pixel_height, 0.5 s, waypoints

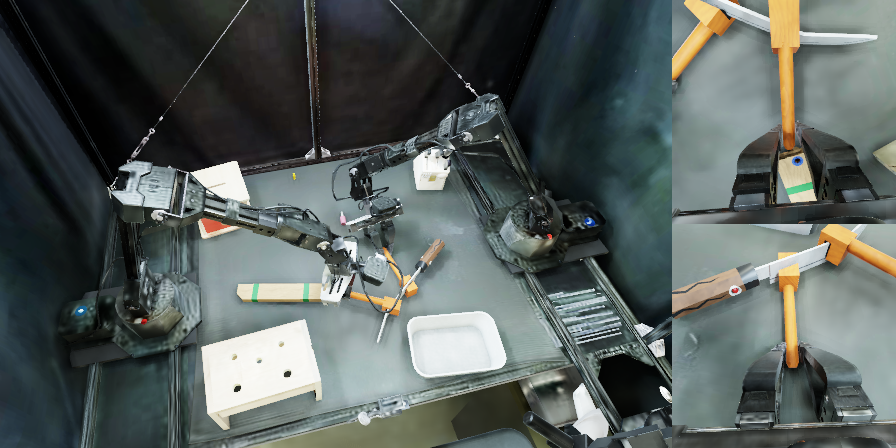R 123 891 597, 32 62 -71, -91 0 -42, 12. L 19 867 467, 26 96 -5, -28 3 -96, 14. Camera 905, -1 79 61, 100 1 0

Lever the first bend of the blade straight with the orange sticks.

R386252014500500500488 L348284037501513500486
